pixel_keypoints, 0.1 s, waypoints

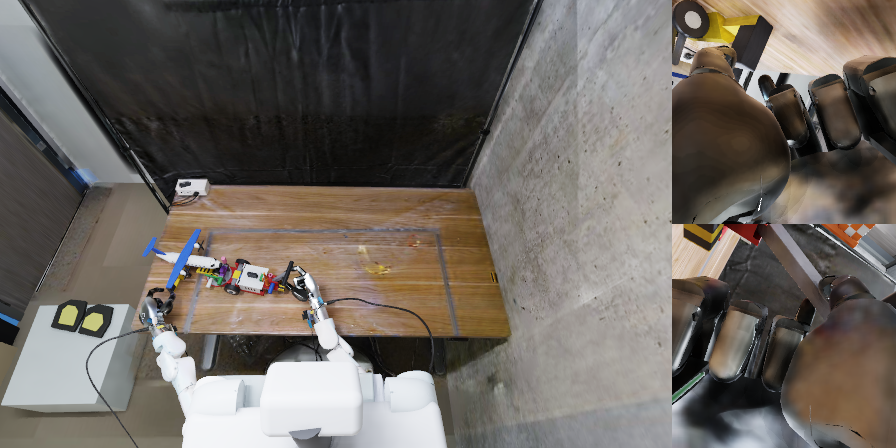R -196 195 1335, -95 -32 5, -29 76 -59, 11, tips -24 -151 235, -24 -171 237, -7 -144 142, 13 -146 138, 32 -150 128. L -663 267 1395, 15 -36 92, -98 -18 9, 29, tips -33 150 231, -34 188 233, -12 152 144, 5 158 133, 24 162 123. Camera 1373, 2 -55 -83

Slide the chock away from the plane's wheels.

R478593500449574498447580502t500501500i500501500r500500500l500500500 L314624506328597505338600506t500500500i500500500m500500500
